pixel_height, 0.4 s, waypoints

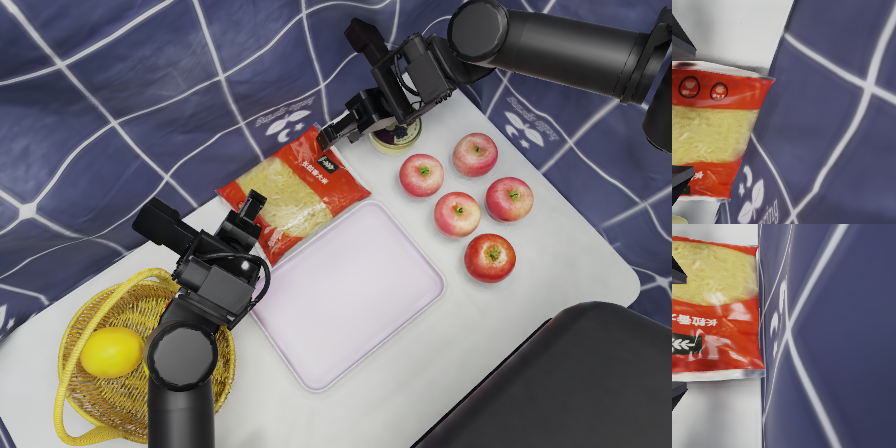R 1 747 401, -62 78 -13, 63 59 51, 71. L -152 748 264, 2 70 71, 58 -59 56, 79. Camera 832, 0 95 31, 100 0 0

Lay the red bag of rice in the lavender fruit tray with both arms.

R332158035499500499499 L253214035501500500501
